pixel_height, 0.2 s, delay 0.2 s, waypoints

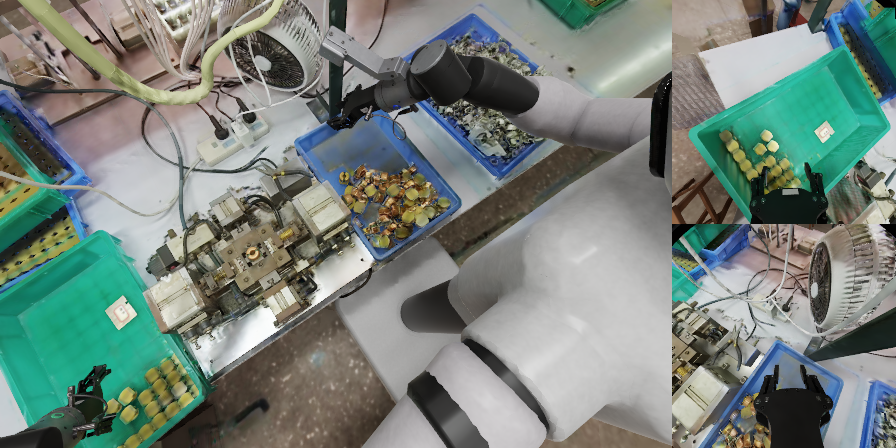R 3 593 436, -58 76 27, 41 -1 91, 39. L -413 659 -111, -23 96 14, -15 -18 97, 70. Camera 736, 0 95 31, 100 0 0

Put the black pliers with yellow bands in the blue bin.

R289145133499497501499 L106396078499500500501
